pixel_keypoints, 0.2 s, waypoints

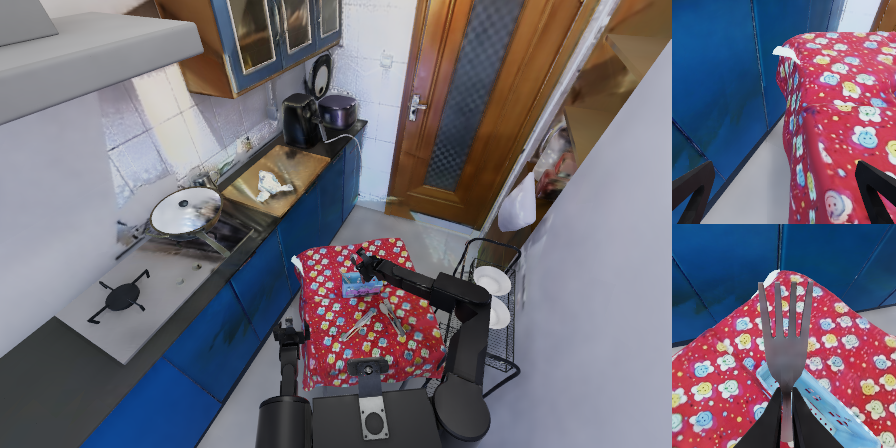R 97 188 1220, -55 6 83, 65 -59 48, 7. L -185 426 1206, -8 -38 92, 100 -7 5, 99. Camera 1253, -1 -70 -71

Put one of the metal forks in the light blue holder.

R537563526516560524519557518 L455679499
